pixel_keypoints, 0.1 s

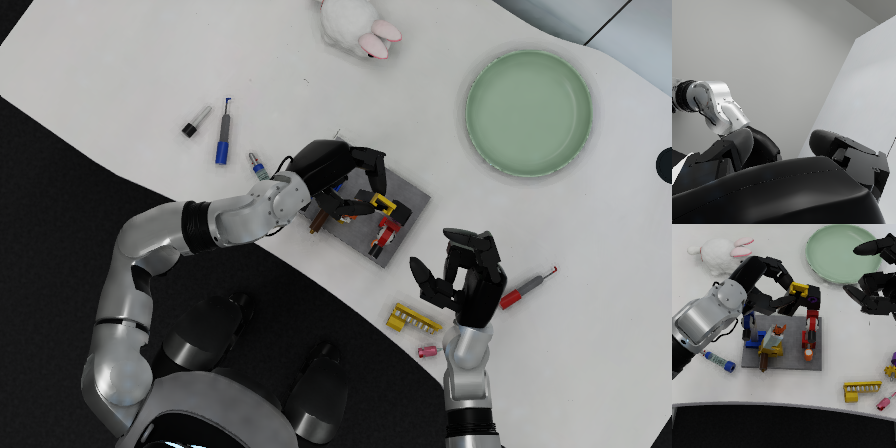R 122 29 1100, -75 -60 -28, 66 -63 -40, 48, tips -12 45 136, -14 102 133, -47 33 64. L 50 -33 1204, 70 53 49, 56 -82 9, 15, tips 4 71 123, 6 93 129, 44 39 55. Camera 1392, 0 -7 -100

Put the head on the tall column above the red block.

R664618500576562501618508499t500500500i500499500m500500500 L474389502547440503526488501t501497501i501502501
